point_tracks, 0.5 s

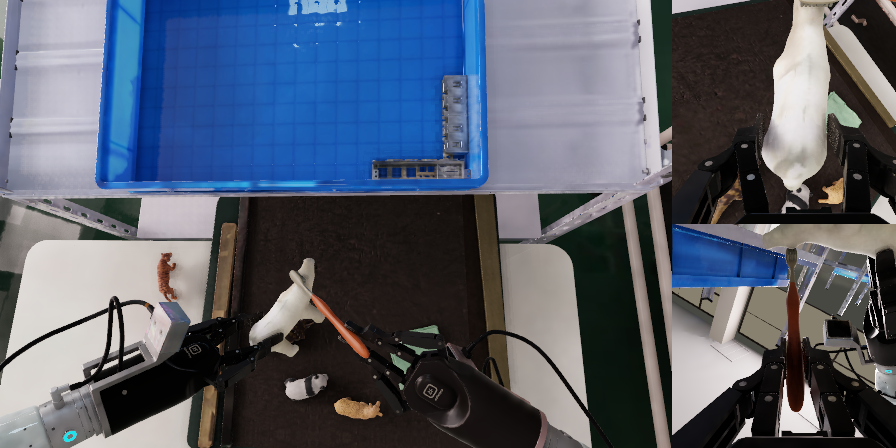R 19 140 537, -86 -48 17, -44 87 23, 13. L -106 160 651, 75 -27 61, 66 44 -62, 50. Camera 895, -10 -23 -97
0: (435.4, 385.3, 0.516)
1: (356.7, 323.0, 0.533)
2: (345.1, 343.7, 0.541)
10: (193.5, 364.2, 0.579)
11: (280.5, 341.3, 0.630)
12: (255.3, 314.7, 0.673)

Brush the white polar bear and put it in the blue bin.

0: (426.5, 372.6, 0.531)
1: (348.1, 316.1, 0.550)
2: (341.3, 328.4, 0.554)
10: (193.5, 364.2, 0.579)
11: (272.9, 333.4, 0.642)
12: (262.3, 322.1, 0.661)
